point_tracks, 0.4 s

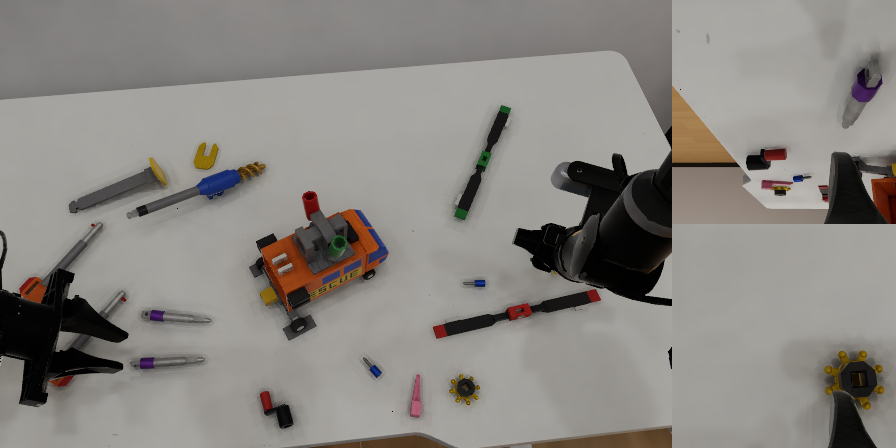R 286 38 745, 17 5 98, 94 30 -18, 36. L -255 143 674, 69 37 62, -4 -84 54, 30. Camera 718, 0 -51 -86
0: (589.5, 254.9, 0.627)
1: (543.6, 247.5, 0.750)
2: (588.5, 261.4, 0.740)
10: (-1.0, 322.5, 0.599)
11: (113.4, 330.0, 0.688)
12: (106.1, 372.3, 0.661)

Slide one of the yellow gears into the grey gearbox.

0: (589.6, 254.8, 0.627)
1: (543.6, 247.5, 0.750)
2: (588.6, 261.4, 0.740)
10: (-2.1, 331.3, 0.613)
11: (109.4, 334.7, 0.703)
12: (104.4, 375.3, 0.677)
